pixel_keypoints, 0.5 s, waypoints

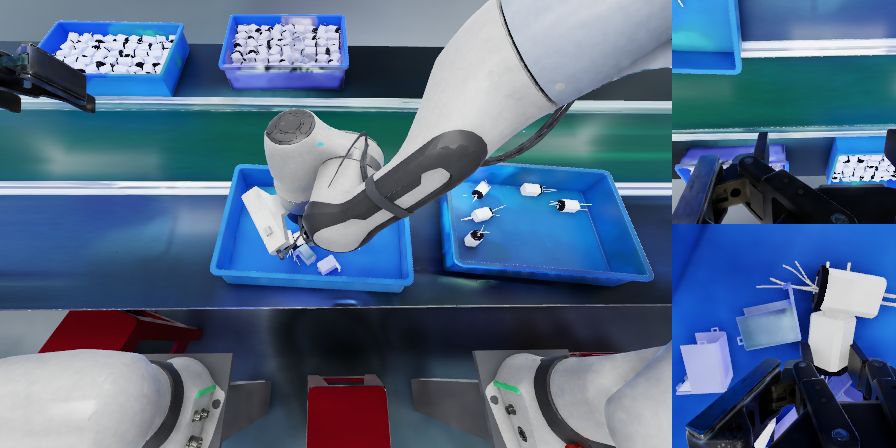R -68 24 699, -2 46 89, -51 -77 38, 31. L -356 -151 373, -4 2 100, -100 0 -4, 88. Camera 655, 2 -46 -89

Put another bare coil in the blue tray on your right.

R469454412475504433471495417 L118237500178324500269326500
